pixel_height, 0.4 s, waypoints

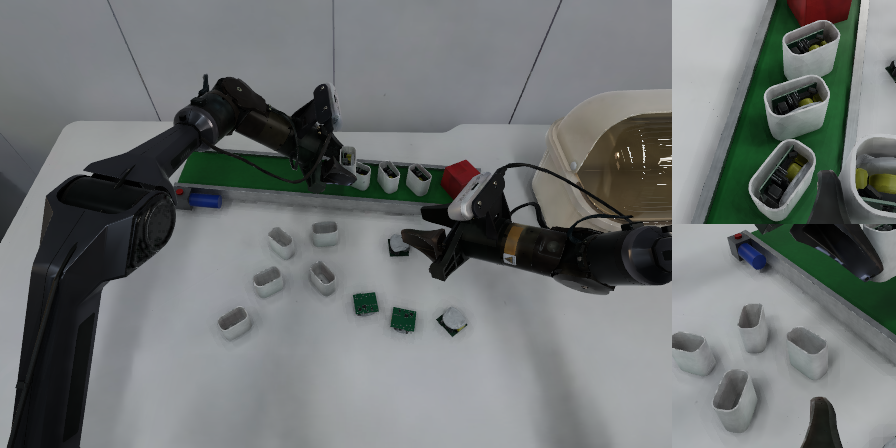R 125 526 372, -75 42 52, 60 10 79, 51. L 17 543 505, 76 65 9, 12 0 -99, 47. Camera 677, 0 82 58, 100 0 0

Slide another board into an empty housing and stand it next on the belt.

R430229144486520494502 L329155111498484502455
